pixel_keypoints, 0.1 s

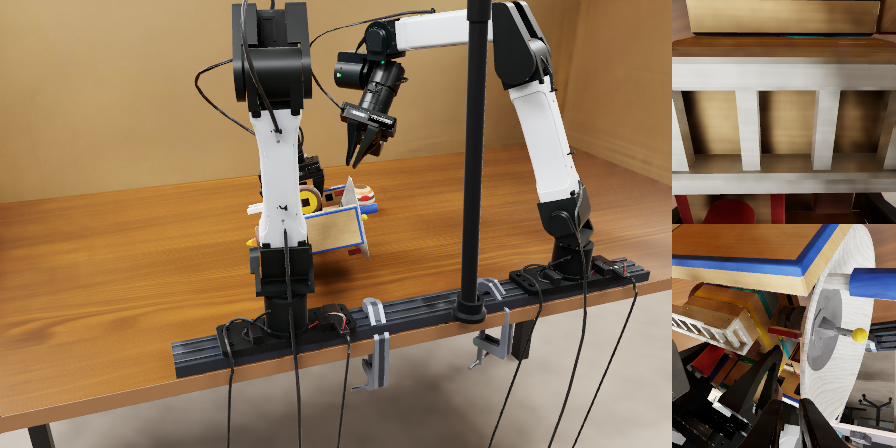R 30 -115 1068, -35 92 -18, 93 33 -17, 11. L -59 -15 1017, 23 94 26, 97 -22 -4, 63. Camera 517, -1 -92 -40

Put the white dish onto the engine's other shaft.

R540317498507398499527409498 L446386501476482503452491501
